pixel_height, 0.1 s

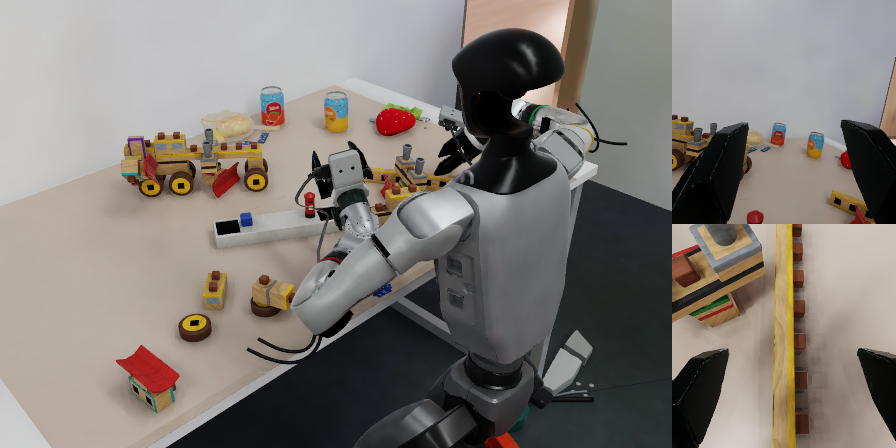R 219 694 1326, -69 70 16, 23 0 97, 83. L -9 537 1071, -29 -40 87, 96 -17 24, 58. Camera 754, 0 54 84, 100 1 0

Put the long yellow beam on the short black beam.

R438166050500501500460 L333151217500500500501
